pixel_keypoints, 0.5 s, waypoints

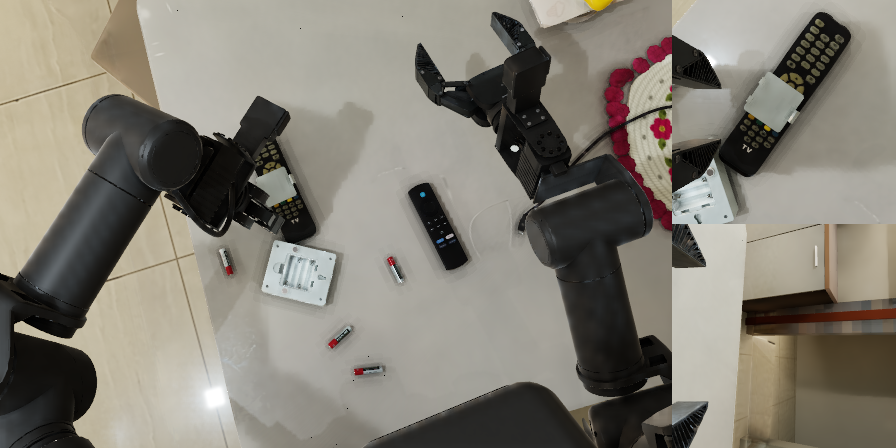R 162 -276 940, -40 -81 44, 91 -40 9, 108. L -117 -14 1016, 13 16 98, 86 48 -20, 48. Camera 1063, 0 -20 -98

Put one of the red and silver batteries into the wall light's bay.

L372501502413536503371549490
